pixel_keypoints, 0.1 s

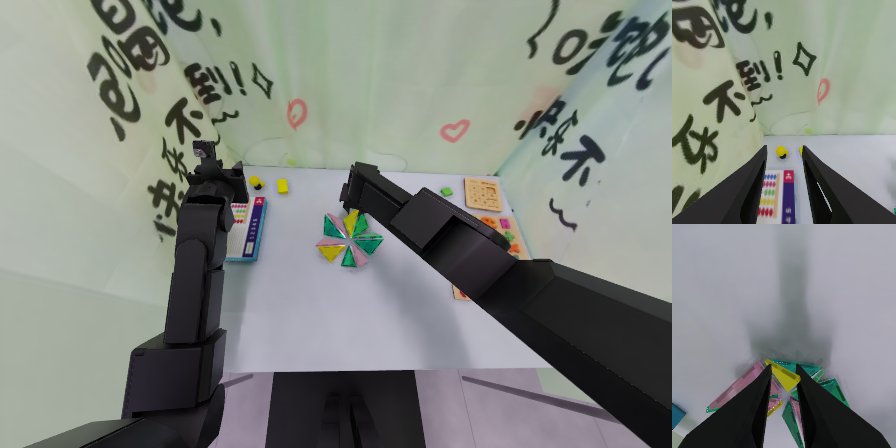R 58 -40 697, -8 52 85, 97 23 -4, 27. L -239 -133 483, -8 -75 66, 99 3 15, 40. Base. Camera 627, -1 -50 -87

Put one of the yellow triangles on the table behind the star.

R524447499513481499523484500 L380466500407414499383411501 B500500500
